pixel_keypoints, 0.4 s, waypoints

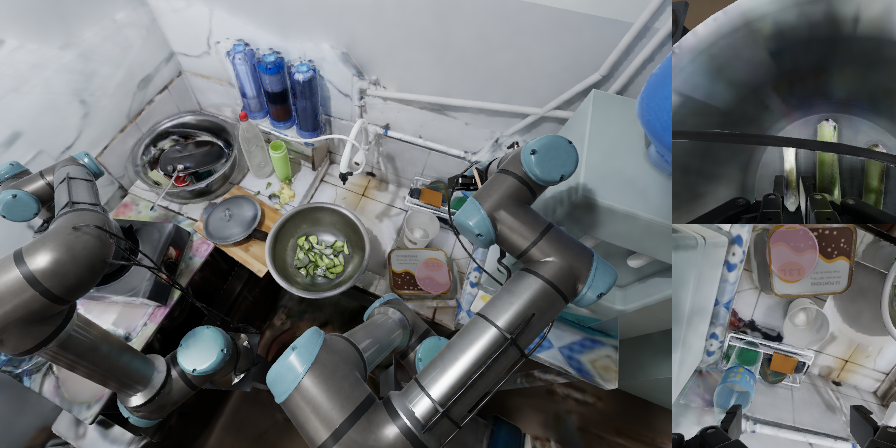R 331 -86 794, 4 3 100, -100 -6 4, 88. L -730 78 1027, 28 67 69, -96 19 21, 17. Camera 1077, -1 -49 -87

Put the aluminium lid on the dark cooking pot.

R658435500660449500611445500 L204450355231501372255493366
